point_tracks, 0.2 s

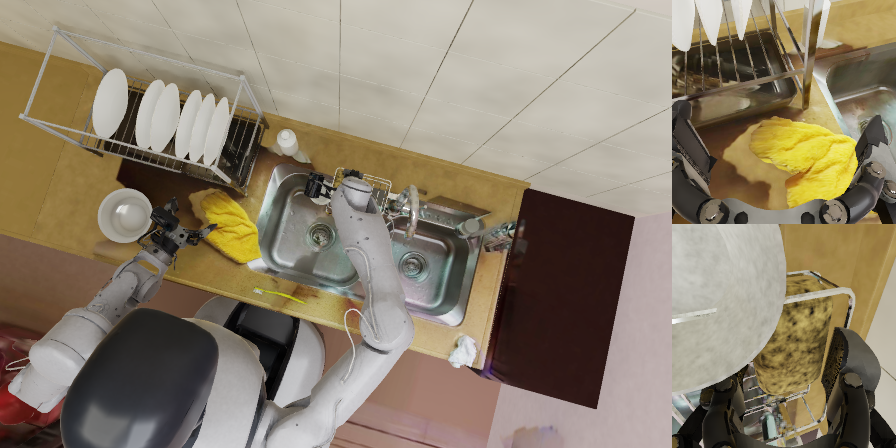R 39 -116 1273, -1 -24 97, 26 -94 -23, 65. L -389 -38 1210, 51 -77 39, 85 53 -6, 121. Camera 1379, 0 -11 -99
0: (350.9, 191.9, 1.157)
1: (345.5, 198.5, 1.283)
2: (353.2, 171.2, 1.263)
10: (169.9, 243.7, 1.162)
11: (218.7, 223.6, 1.205)
12: (177.5, 197.3, 1.214)

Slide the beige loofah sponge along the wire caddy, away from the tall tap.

0: (350.9, 191.9, 1.157)
1: (345.3, 198.9, 1.283)
2: (353.2, 170.8, 1.263)
